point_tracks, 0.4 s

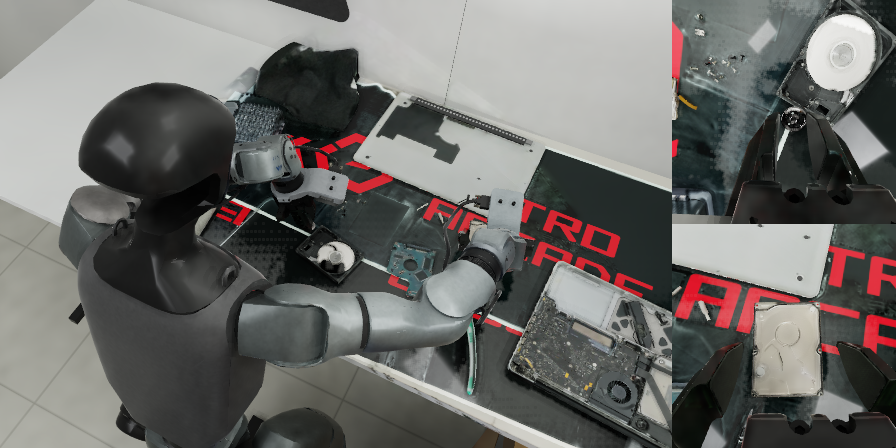R 265 30 996, 16 -7 98, 97 21 -14, 81. L -46 -4 1007, 27 60 75, -19 80 -57, 22. Camera 864, 0 -57 -82
0: (499.5, 249.4, 0.878)
1: (461.9, 235.3, 1.003)
2: (521.4, 248.3, 0.989)
10: (285.9, 175.7, 0.917)
11: (306.5, 231.4, 0.995)
12: (311.7, 212.2, 1.019)

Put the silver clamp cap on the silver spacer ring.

0: (499.4, 249.1, 0.878)
1: (461.6, 235.2, 1.003)
2: (521.4, 248.2, 0.989)
10: (290.3, 190.1, 0.902)
11: (312.1, 244.2, 0.982)
12: (316.7, 225.6, 1.003)
